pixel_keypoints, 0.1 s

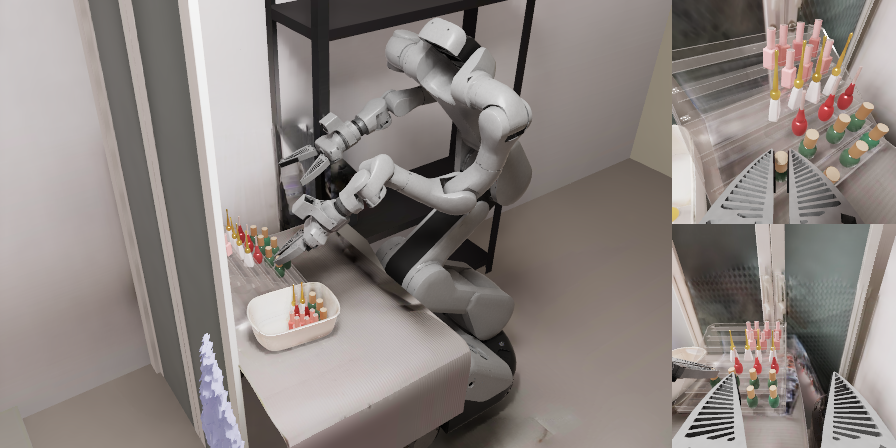R -131 -156 2085, -79 57 -22, -53 -46 71, 119. L -158 96 1935, -71 57 40, 1 -57 82, 16. Camera 1272, 0 -83 -56

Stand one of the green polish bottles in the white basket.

L475512498445545494445552500
